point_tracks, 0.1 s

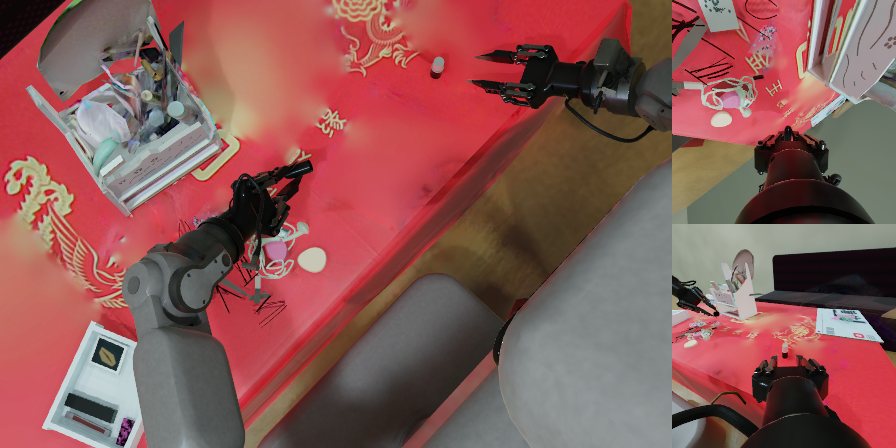R 216 -234 1374, -81 -20 55, 36 -91 20, 39. L -57 -77 1308, 51 -54 66, -41 -83 -37, 18. Camera 1353, 0 -22 -98
0: (552.8, 78.3, 1.308)
1: (471.8, 87.0, 1.368)
2: (484.4, 52.8, 1.380)
10: (248.2, 215.5, 1.228)
11: (290.5, 159.4, 1.301)
12: (301.8, 182.0, 1.315)

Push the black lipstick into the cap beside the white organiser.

0: (542.4, 80.0, 1.323)
1: (462.6, 88.3, 1.383)
2: (475.6, 53.9, 1.395)
10: (248.2, 215.5, 1.228)
11: (293.3, 164.8, 1.304)
12: (299.2, 176.7, 1.311)
